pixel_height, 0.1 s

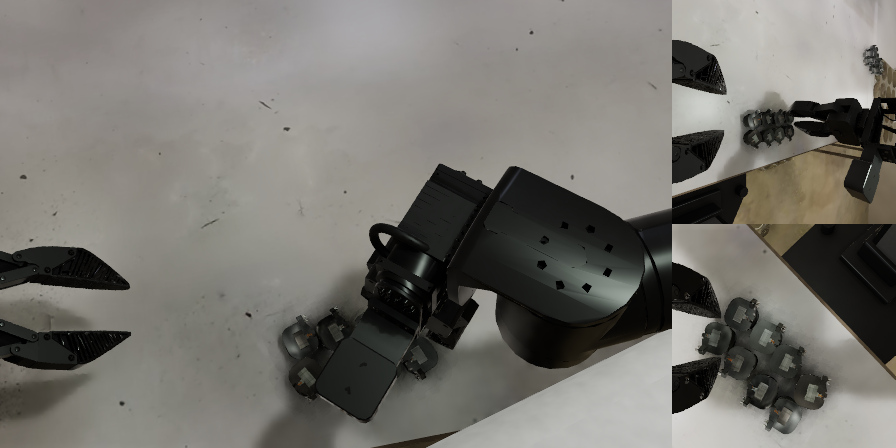R 72 793 167, 1 100 -1, -85 1 53, 40. L -182 681 150, 82 57 8, 10 0 -99, 36. Camera 827, 0 95 31, 100 0 0

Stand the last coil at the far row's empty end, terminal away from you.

R415310061500500503499 L117311146500500500501
